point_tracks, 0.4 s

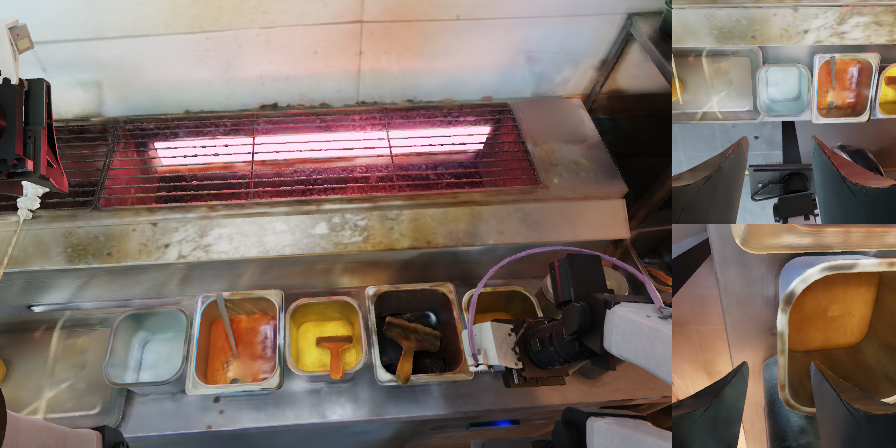R 295 217 743, -31 43 85, -7 -90 43, 46. L -327 -47 509, 0 11 99, 100 -6 0, 46. Camera 850, 0 -56 -83
0: (576.9, 344.5, 0.641)
1: (525.7, 381.7, 0.729)
2: (515.8, 339.2, 0.757)
10: (-54.3, 152.0, 0.390)
11: (67.7, 179.1, 0.509)
12: (7.0, 182.8, 0.509)

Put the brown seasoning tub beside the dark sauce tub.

0: (606.5, 303.2, 0.573)
1: (541.3, 340.5, 0.668)
2: (542.6, 296.4, 0.694)
10: (-54.5, 151.8, 0.390)
11: (67.6, 178.8, 0.509)
12: (7.2, 182.5, 0.509)
